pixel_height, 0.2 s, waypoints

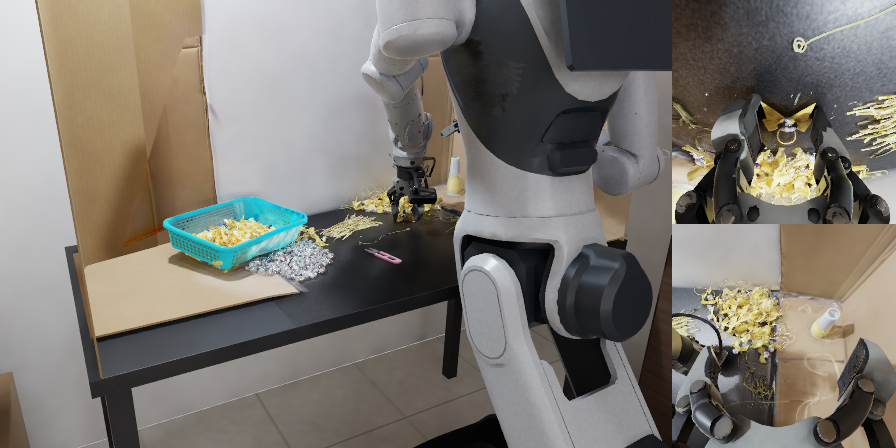R 333 297 1529, -49 57 66, 79 -3 61, 121. L 186 510 1424, -1 100 0, -99 -1 -14, 45. Camera 523, 0 35 94, 100 0 0

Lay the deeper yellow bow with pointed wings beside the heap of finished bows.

L405217015500500500510
